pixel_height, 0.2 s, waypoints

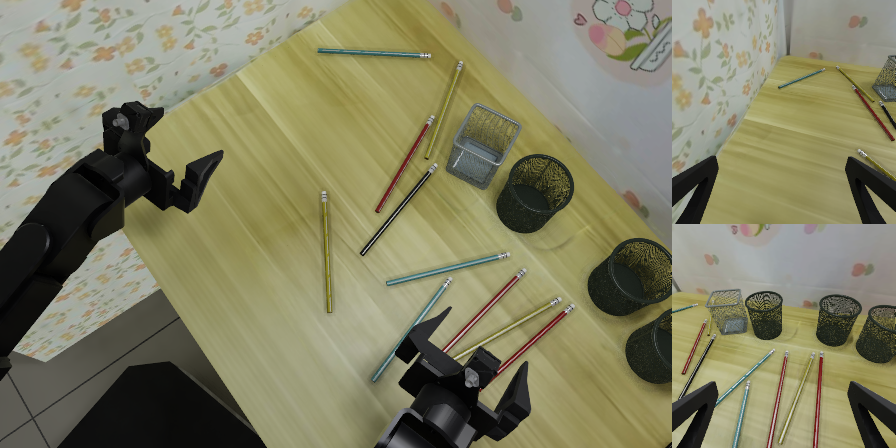R 165 744 130, 55 35 76, 80 3 -60, 99. L -193 757 398, 56 39 74, 80 0 -60, 99. Base. Camera 908, 0 94 35, 100 0 0

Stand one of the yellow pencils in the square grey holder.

R482343165500500500500 L186137152 B508494506
